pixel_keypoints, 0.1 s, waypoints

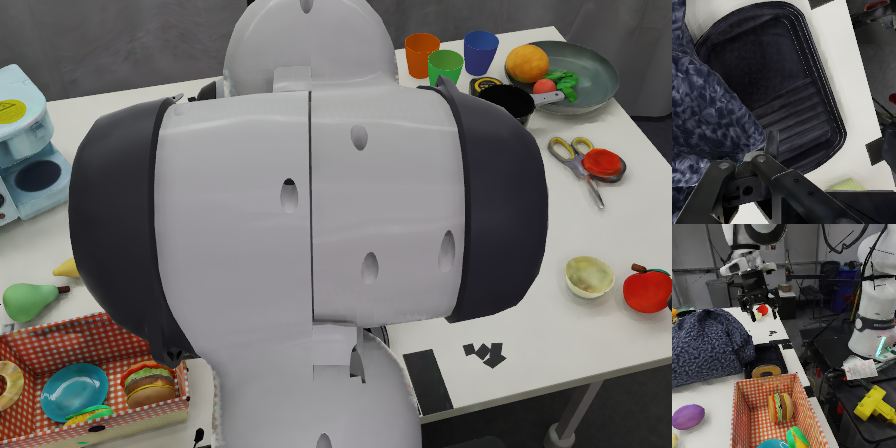R -29 90 951, -2 79 61, -13 60 -79, 77. Camera 965, 0 -66 -75

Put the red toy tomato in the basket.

R512482511521548511506620516
